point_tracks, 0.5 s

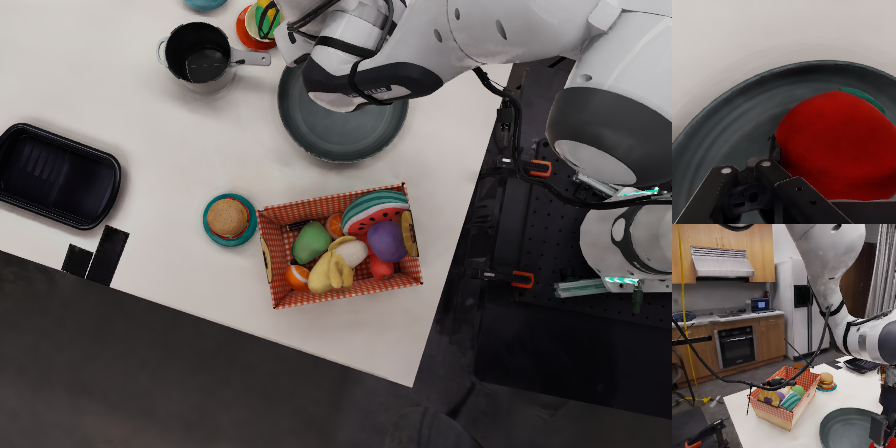R 39 -302 1014, 28 4 96, 89 36 -27, 71. Camera 1041, 0 -7 -100
0: (339.6, 38.6, 0.898)
1: (335.4, 55.6, 1.026)
2: (379.2, 69.1, 1.001)

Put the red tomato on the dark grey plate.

0: (339.6, 39.2, 0.899)
1: (343.1, 58.4, 1.022)
2: (370.1, 66.9, 1.007)
